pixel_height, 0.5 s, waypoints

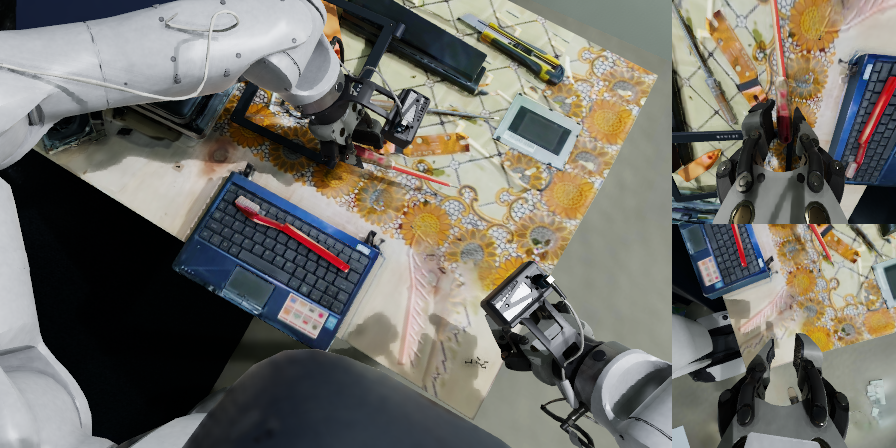R 201 723 91, -44 74 51, 76 0 66, 26. L 36 786 327, 40 90 -17, -40 0 -92, 22. Camera 843, 0 96 27, 100 0 0

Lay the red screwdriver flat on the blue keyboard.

R500313121500500500501 L271213071500519500478
